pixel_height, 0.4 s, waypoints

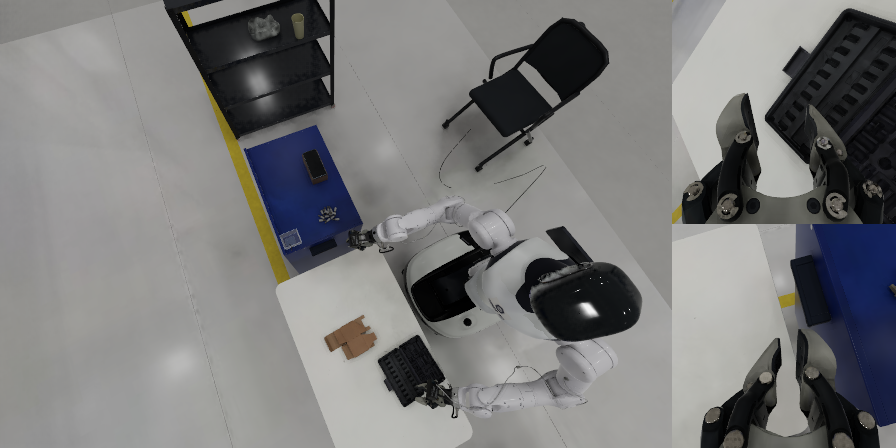R 67 1304 317, -77 63 -13, -15 2 99, 14. L 355 1403 -313, -84 55 -1, 28 43 86, 45. Camera 1531, 0 95 30, 100 0 0

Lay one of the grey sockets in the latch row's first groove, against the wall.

R340221244499537463499 L405379113480538467500
